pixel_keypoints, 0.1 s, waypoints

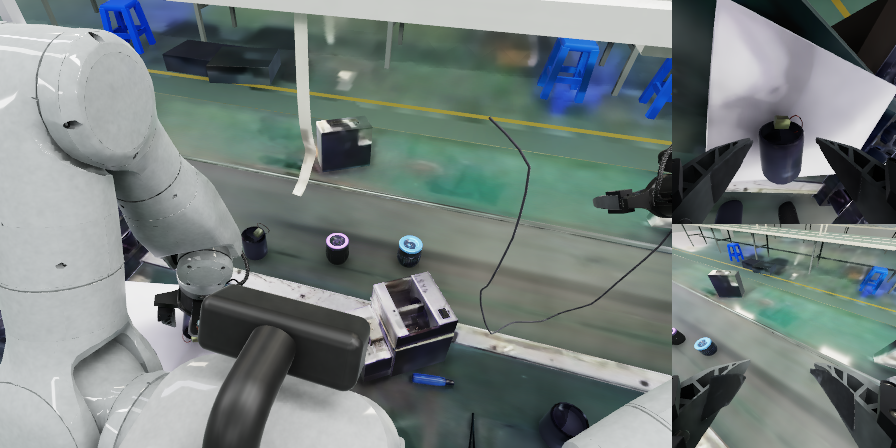R 537 -45 768, -17 -4 98, 97 -15 17, 78. L -271 192 787, -31 62 72, -94 -7 -34, 78. Camera 774, 0 -73 -68

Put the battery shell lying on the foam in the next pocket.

R843463499756471499803460500 L368604512335650510390648512
